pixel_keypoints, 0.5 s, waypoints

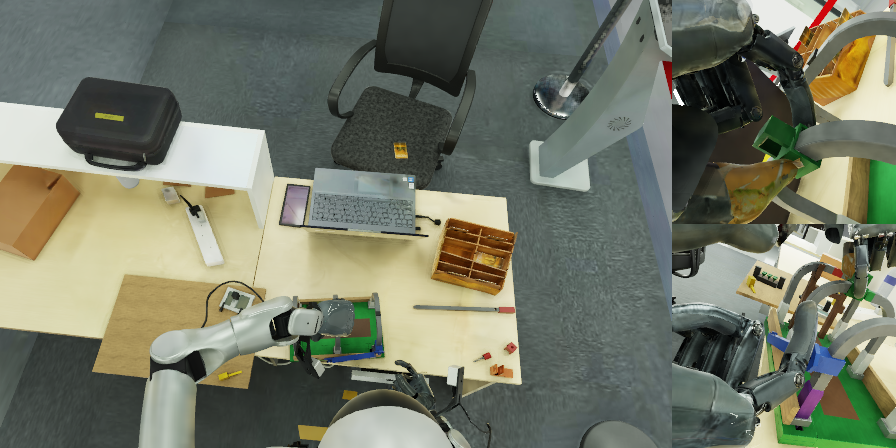R 156 362 1112, -73 -65 -20, 8 -37 92, 36, tips 26 106 127, 18 148 136, 2 107 74, -19 110 78, -39 109 74. L 2 259 1182, -3 -4 100, -100 3 -3, 17, tips 56 -117 111, 57 -142 128, 28 -105 68, 7 -114 72, -12 -119 68. Camera 1320, 1 -46 -89

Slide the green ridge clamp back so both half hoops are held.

R596760500563732497562705503t500500500i500499500r500500500 L503661502497643502504643501t500500500i500500500r500500500
